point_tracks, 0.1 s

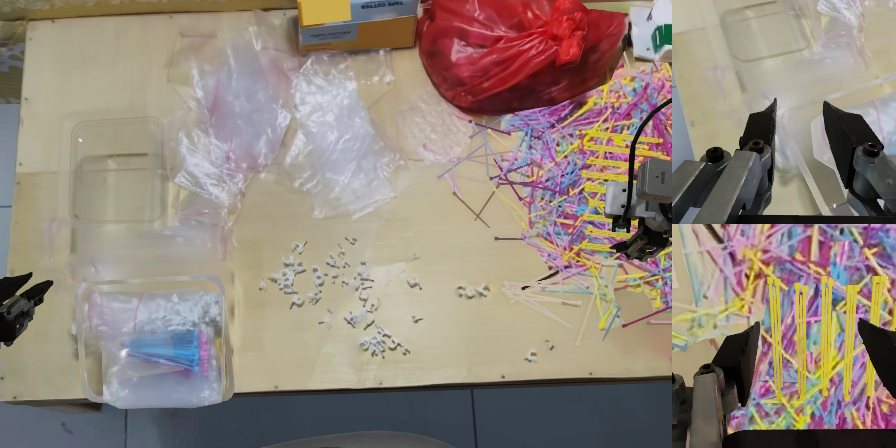R 389 1 1162, -18 17 97, 13 -97 19, 62. L -361 69 1006, 29 -32 90, 94 25 -21, 28. Camera 1178, 0 -29 -96
0: (663.7, 209.0, 1.045)
1: (613.4, 253.9, 1.154)
2: (617.6, 196.2, 1.170)
10: (-32.0, 324.1, 0.898)
11: (53.8, 287.0, 1.001)
12: (19.0, 276.4, 1.011)

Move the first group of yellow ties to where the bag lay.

0: (672.6, 210.6, 1.063)
1: (622.7, 255.2, 1.171)
2: (626.3, 198.1, 1.187)
10: (-32.2, 324.2, 0.898)
11: (53.3, 287.0, 1.001)
12: (18.9, 276.5, 1.011)
